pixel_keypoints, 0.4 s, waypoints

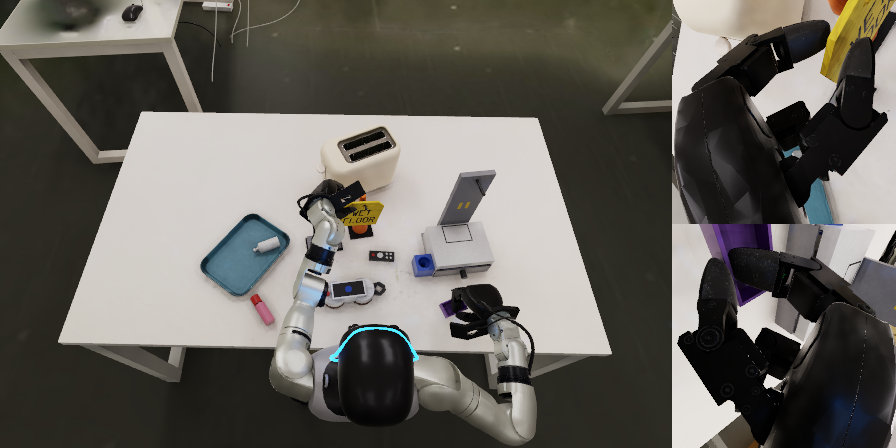R 314 224 1012, -18 51 84, -35 -83 42, 2, tips 7 82 126, 6 91 123, -40 45 61. L 39 -47 1033, 72 31 61, 16 79 -59, 18, tips -2 -74 129, -2 -96 132, -41 -42 56. Camera 1046, 0 -50 -87

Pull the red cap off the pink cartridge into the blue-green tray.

R653550499629572512627563507t500500500i500500500 L460453486491490503490467502t500501500i500499500
